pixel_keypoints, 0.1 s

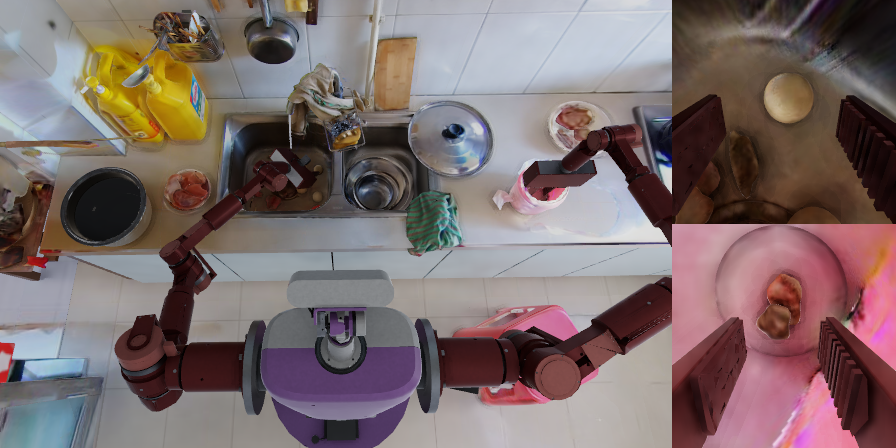R 629 -103 1233, 1 33 94, 100 -2 0, 36. L -95 -211 1502, 47 -13 87, 65 72 -25, 55. Camera 1221, -1 -32 -95

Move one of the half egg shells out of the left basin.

R729414462697442466719442466 L457417500482428499468405501
